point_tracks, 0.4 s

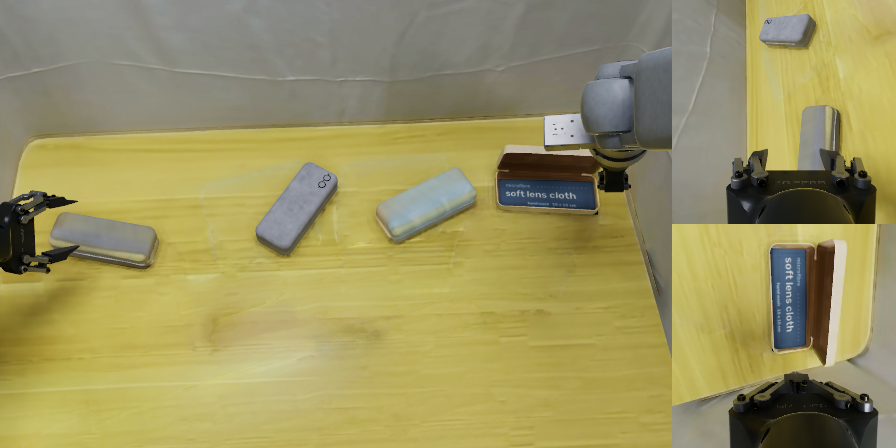R 407 -67 1068, 29 20 93, 6 -98 19, 0. L -369 1 1008, 42 -17 89, -4 98 20, 64. Camera 1012, 0 -47 -88
0: (614.5, 155.5, 0.956)
1: (608.9, 185.5, 1.066)
2: (608.8, 172.5, 1.070)
10: (2.2, 240.8, 0.901)
11: (74.7, 253.5, 1.016)
12: (72.7, 195.3, 0.999)

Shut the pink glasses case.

0: (600.3, 154.5, 0.959)
1: (588.9, 171.3, 1.076)
2: (589.8, 158.0, 1.077)
10: (2.2, 240.8, 0.901)
11: (74.7, 253.4, 1.016)
12: (72.7, 195.3, 0.999)
